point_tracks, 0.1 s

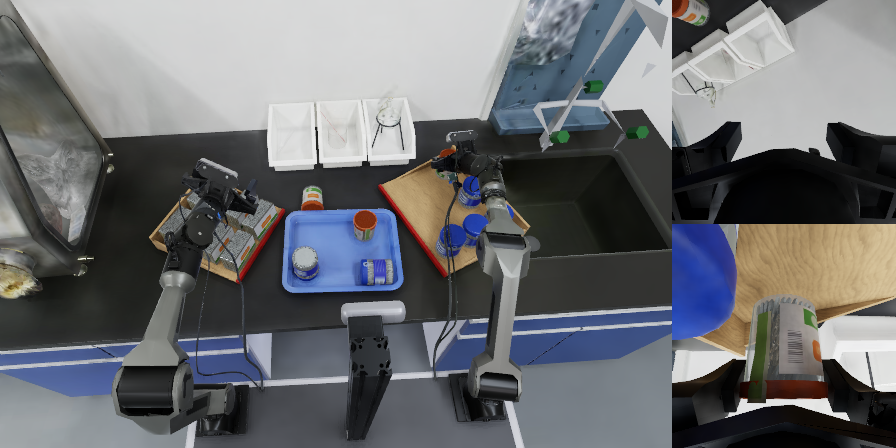R 343 -199 1238, -19 -27 94, -98 14 -15, 66. L -233 -106 905, 15 -63 77, -90 -40 -15, 83. Camera 1032, -1 -55 -83
0: (467.9, 164.1, 1.125)
1: (461.5, 157.3, 1.245)
2: (435.1, 160.7, 1.232)
10: (211.2, 208.7, 0.813)
11: (209.9, 167.0, 0.898)
12: (253.5, 186.2, 0.913)

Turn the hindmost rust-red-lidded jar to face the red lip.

0: (470.2, 160.1, 1.114)
1: (462.4, 151.9, 1.230)
2: (440.7, 155.8, 1.223)
10: (207.2, 215.0, 0.810)
11: (210.8, 177.0, 0.905)
12: (254.0, 194.7, 0.907)
